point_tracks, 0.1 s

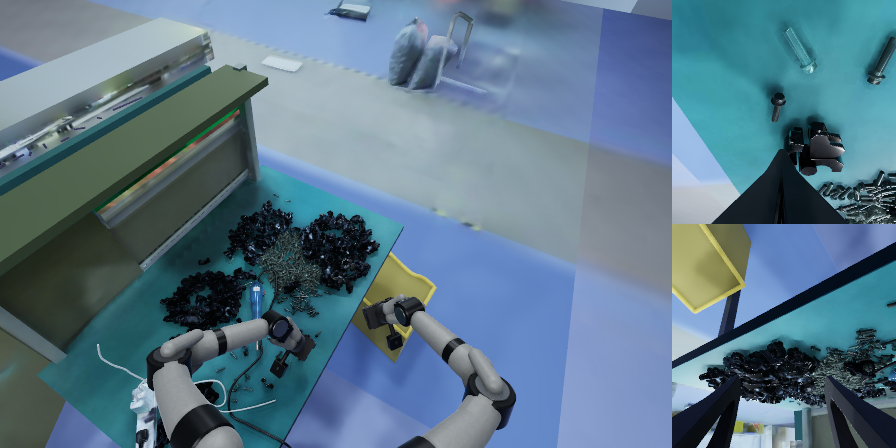R 123 289 1166, -24 23 94, -91 29 -31, 58. L -111 409 1180, 12 49 87, -82 -44 36, 0. Camera 1209, 3 -66 -75
0: (388.0, 313.0, 1.053)
1: (384.3, 308.7, 1.178)
2: (363.3, 317.4, 1.154)
10: (294.2, 340.7, 1.077)
11: (300.0, 346.4, 1.184)
12: (304.7, 349.9, 1.177)

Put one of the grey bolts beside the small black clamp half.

0: (387.9, 313.1, 1.053)
1: (384.4, 308.6, 1.178)
2: (363.0, 317.5, 1.154)
10: (293.5, 341.6, 1.077)
11: (300.3, 347.7, 1.184)
12: (304.7, 351.6, 1.176)
